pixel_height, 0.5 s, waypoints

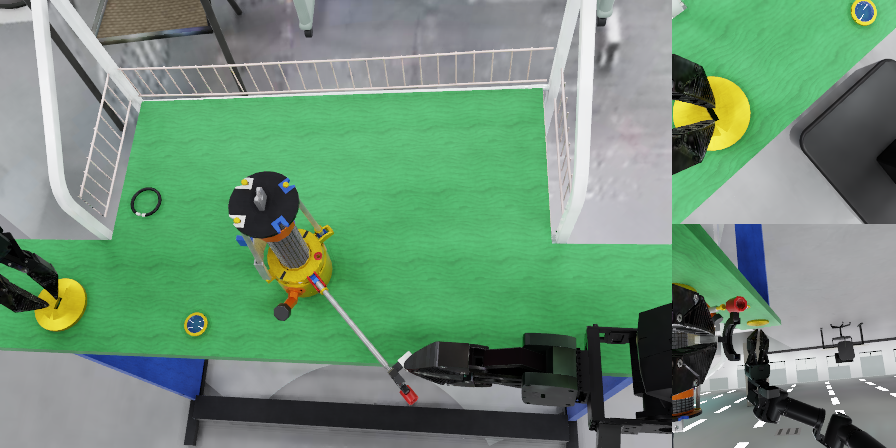R -33 730 143, -99 10 11, -9 -99 12, 7. L -560 824 272, 19 96 -19, -72 1 -70, 14. Camera 874, -15 91 39, 99 16 0

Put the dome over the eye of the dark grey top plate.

R414363144500500500493 L046296050500500500504
